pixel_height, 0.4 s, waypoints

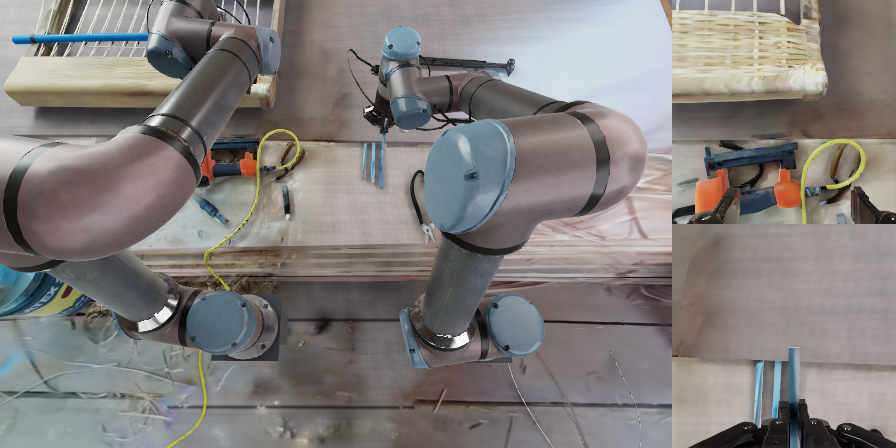R 134 873 577, 1 100 2, 100 -1 -1, 9. L -268 749 606, 0 100 2, 100 1 -5, 87. Camera 999, 0 95 32, 100 0 0

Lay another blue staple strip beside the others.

R360165074501502500492 L232091250500500500501
